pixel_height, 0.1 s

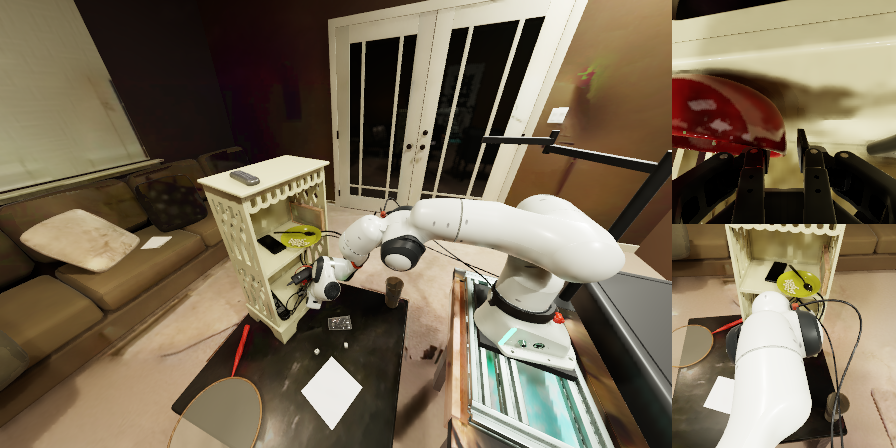R -198 838 778, -47 60 64, -76 9 -64, 27. Camera 967, -2 51 86, 100 4 0

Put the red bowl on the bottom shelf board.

R304285128499501500501
